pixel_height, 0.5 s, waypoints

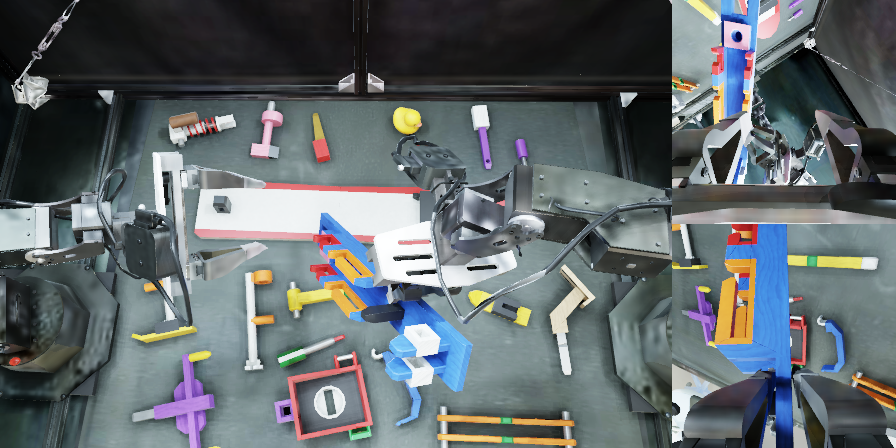R 47 605 142, -39 92 -9, 90 40 16, 10. L -114 584 227, 92 34 19, 3 -55 84, 61. Camera 849, -4 94 35, 100 4 0

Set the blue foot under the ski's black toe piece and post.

R401293247499500501490 L329279211511528487500
